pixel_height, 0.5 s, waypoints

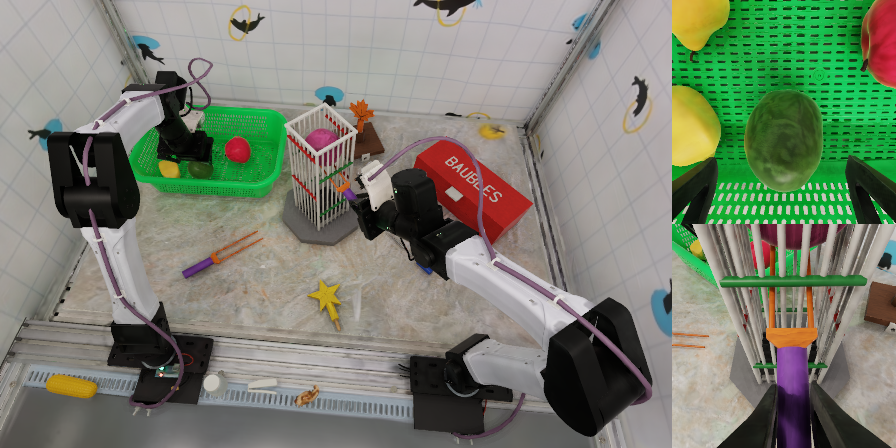R 58 645 448, -55 51 66, 77 0 64, 18. L -336 742 634, 0 97 23, 100 1 -6, 74. Camera 829, 2 85 52, 100 -2 0

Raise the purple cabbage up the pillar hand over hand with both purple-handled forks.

R357202184500500500482 L184154158513524495495
